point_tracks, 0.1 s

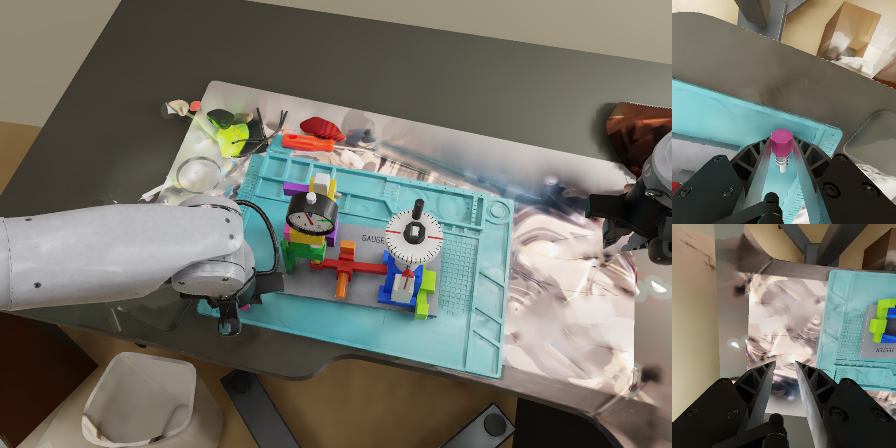R 367 28 691, 1 46 89, -99 -14 8, 21. L -146 115 822, 0 38 93, -100 8 -3, 22. Camera 790, 0 -48 -88
0: (666.8, 198.6, 0.585)
1: (633.0, 247.4, 0.690)
2: (600.3, 242.9, 0.693)
10: (227.3, 276.4, 0.711)
11: (228.6, 299.5, 0.821)
12: (255.5, 297.1, 0.823)

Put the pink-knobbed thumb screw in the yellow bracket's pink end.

0: (666.8, 198.8, 0.585)
1: (633.5, 247.6, 0.689)
2: (599.9, 242.9, 0.693)
10: (227.4, 278.0, 0.711)
11: (234.9, 300.1, 0.822)
12: (247.8, 299.0, 0.822)
